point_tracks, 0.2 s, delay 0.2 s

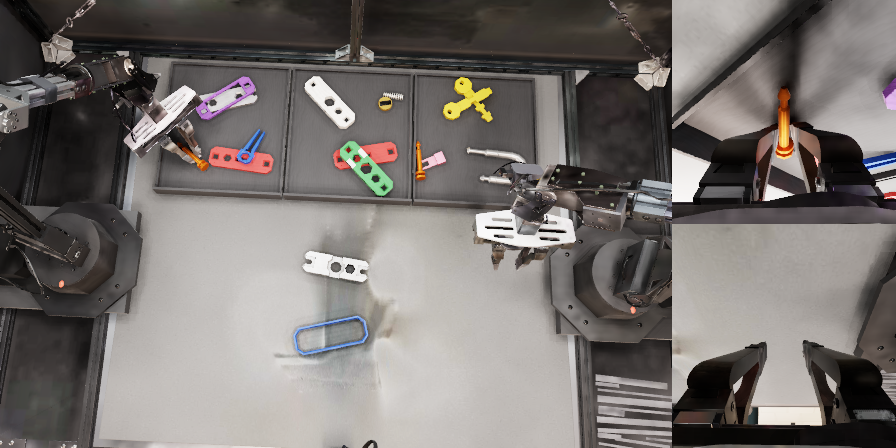R 284 65 973, -3 53 85, 100 5 0, 30. L -270 -129 1101, 35 52 78, 67 -72 18, 8. Camera 1061, 0 -23 -97
0: (529.0, 225.2, 0.871)
1: (492.0, 262.4, 0.973)
2: (521.9, 264.1, 0.973)
10: (155.0, 113.0, 1.008)
11: (198.0, 150.5, 1.104)
12: (187.3, 160.9, 1.099)

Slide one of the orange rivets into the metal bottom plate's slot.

0: (526.0, 226.9, 0.870)
1: (489.6, 262.6, 0.974)
2: (519.8, 263.1, 0.974)
10: (153.3, 110.6, 0.994)
11: (194.8, 150.2, 1.090)
12: (187.0, 157.6, 1.087)
